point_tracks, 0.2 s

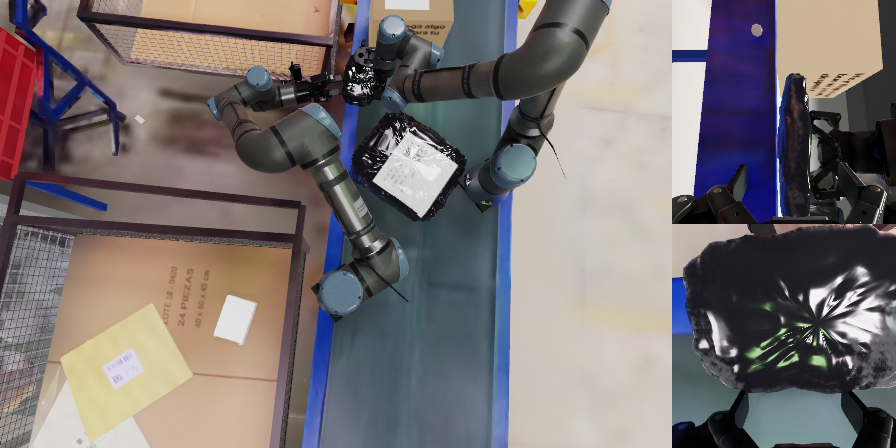R 155 -481 1356, 1 17 99, 18 -97 17, 88. L 20 -490 1352, 98 -20 3, 0 -17 -99, 87. Camera 1662, 0 -17 -99
0: (383.9, 68.1, 1.238)
1: (377.5, 101.5, 1.347)
2: (382.4, 73.8, 1.365)
10: (308.3, 91.1, 1.348)
11: (341.9, 76.2, 1.299)
12: (341.6, 92.2, 1.404)

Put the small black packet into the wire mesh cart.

0: (380.7, 67.2, 1.238)
1: (375.0, 100.7, 1.347)
2: (379.1, 72.9, 1.365)
10: (308.3, 91.2, 1.348)
11: (342.0, 76.3, 1.299)
12: (341.6, 92.3, 1.405)
